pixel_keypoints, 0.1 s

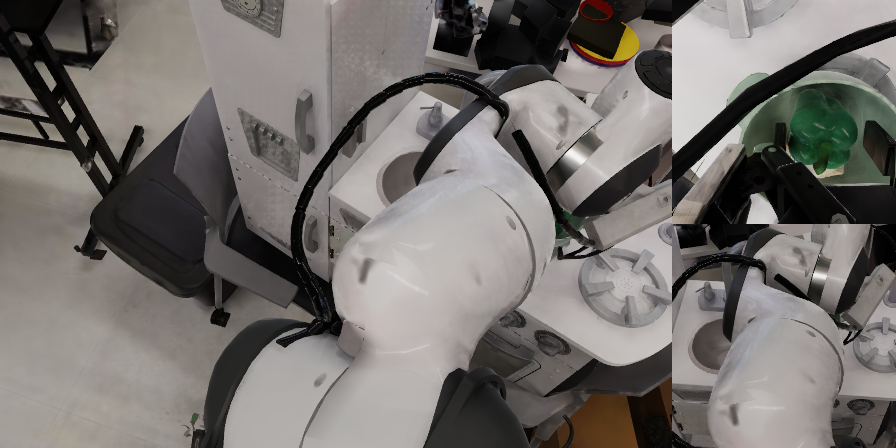R 329 -11 852, 1 40 92, -90 40 -17, 60. Camera 1064, 0 -51 -86

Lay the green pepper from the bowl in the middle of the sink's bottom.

R743436509735471509690504510
